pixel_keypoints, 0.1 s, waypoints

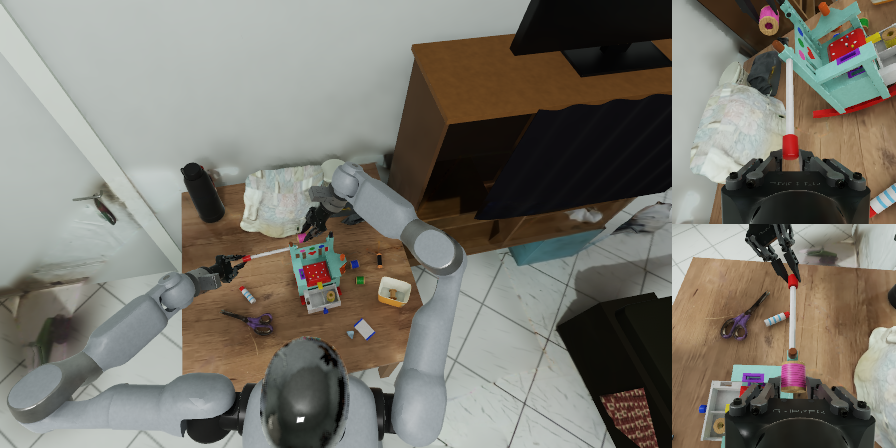R -108 42 1284, -50 56 66, -27 -83 49, 29. L -311 119 1304, 44 -23 87, 20 97 16, 19. Camera 1403, 2 -52 -86

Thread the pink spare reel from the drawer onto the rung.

R486494518470528522468520511 L385570500410556499409548501
